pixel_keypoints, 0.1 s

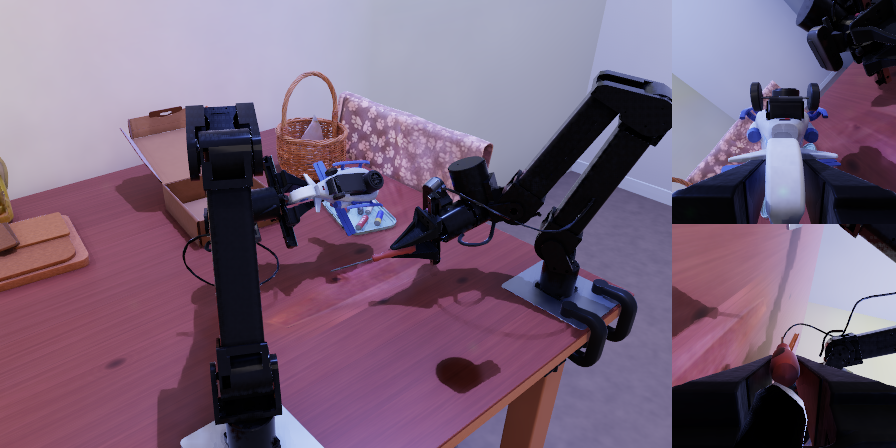R 106 44 1012, -87 42 -25, -14 -70 -70, 17. L -35 -54 1085, 86 -18 47, 29 94 -18, 24. Camera 633, 0 -87 -50

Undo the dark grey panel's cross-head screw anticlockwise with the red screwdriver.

R627490486570541479566526499 L424477499484468502482453498
